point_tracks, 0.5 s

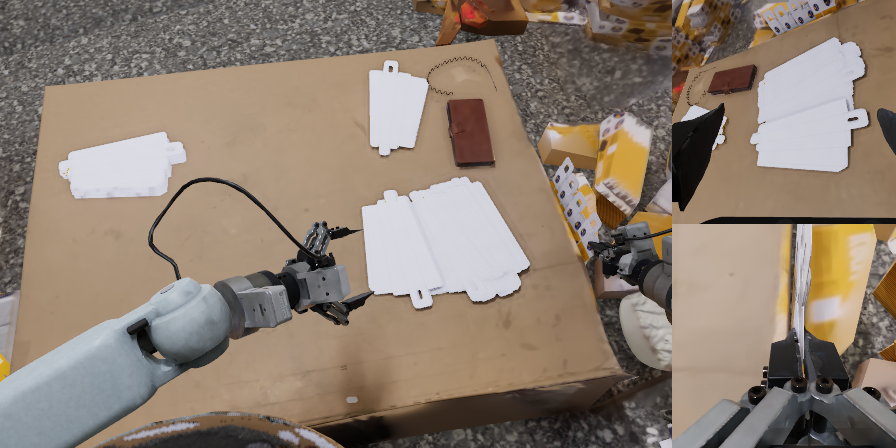R 501 38 1111, -18 -29 94, 97 -20 12, 3. L 46 55 855, 74 -21 64, 22 97 7, 92. Camera 1051, 0 -45 -89
0: (633.6, 265.5, 0.998)
1: (586.9, 244.6, 1.109)
2: (597.8, 242.2, 1.112)
10: (305.4, 282.8, 0.778)
11: (374.8, 296.6, 0.859)
12: (358.8, 224.4, 0.851)

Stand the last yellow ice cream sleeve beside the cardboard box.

0: (630.7, 267.3, 1.013)
1: (585.5, 246.1, 1.124)
2: (594.7, 244.0, 1.127)
10: (305.5, 282.8, 0.778)
11: (374.9, 296.6, 0.859)
12: (358.9, 224.3, 0.851)
